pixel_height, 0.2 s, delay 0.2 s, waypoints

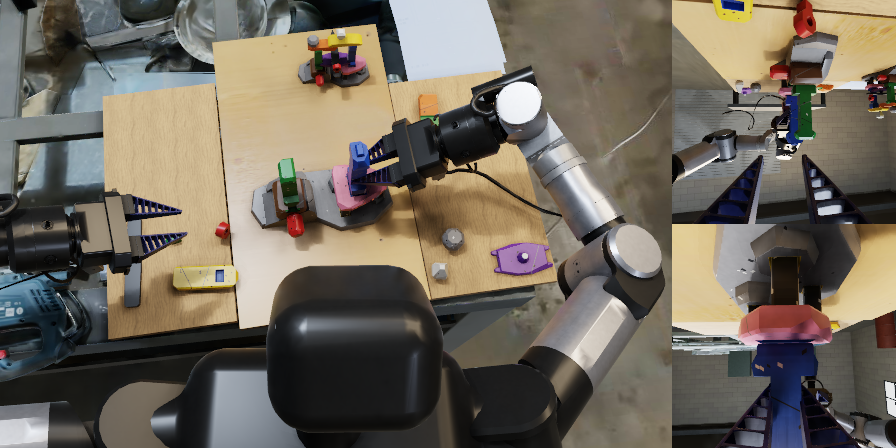R 46 949 422, -86 50 -14, 16 0 -99, 22. L -230 884 310, 85 46 26, -29 0 96, 36. Camera 1063, 1 94 33, 100 -1 0

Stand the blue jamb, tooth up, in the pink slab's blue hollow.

R356176107500500500490 L178224179500500500501
